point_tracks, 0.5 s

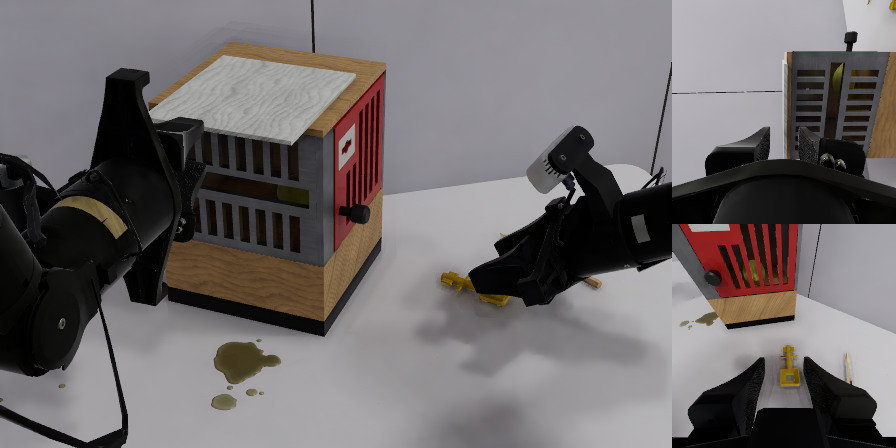R 139 35 874, -73 23 64, 52 -42 75, 49. L -107 -53 713, 32 -46 83, -1 87 49, 26. Camera 509, 0 -86 -50
0: (621.4, 233.3, 0.797)
1: (479.4, 282.1, 0.848)
2: (510.9, 247.0, 0.899)
10: (99.1, 227.4, 0.614)
11: (187.4, 178.0, 0.724)
12: (183.0, 119.4, 0.702)

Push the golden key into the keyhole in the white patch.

0: (621.1, 227.8, 0.799)
1: (478.7, 274.2, 0.850)
2: (509.9, 238.8, 0.901)
10: (98.9, 227.5, 0.614)
11: (187.4, 178.3, 0.724)
12: (182.8, 119.2, 0.702)
